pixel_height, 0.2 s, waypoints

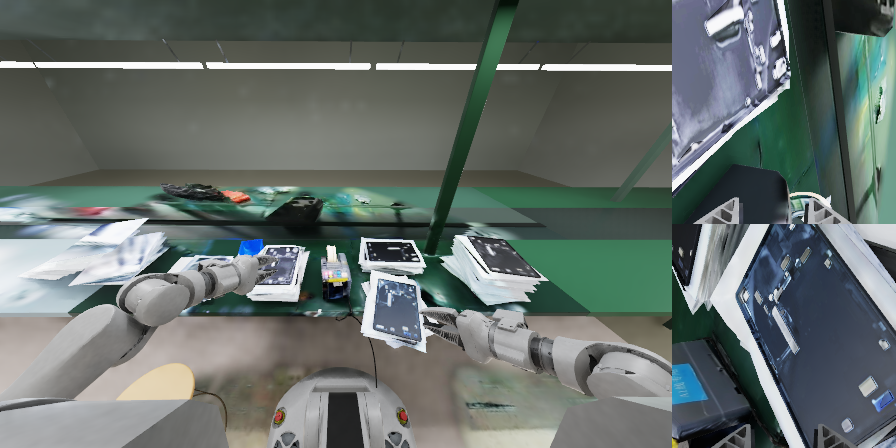R 267 517 344, -44 60 67, 32 80 -51, 29. L -212 449 494, 33 50 80, 19 -87 46, 29. Base. Camera 672, 0 50 87, 100 0 0

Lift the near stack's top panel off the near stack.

R427320151503499502501 L277266223502501499501 B500500500
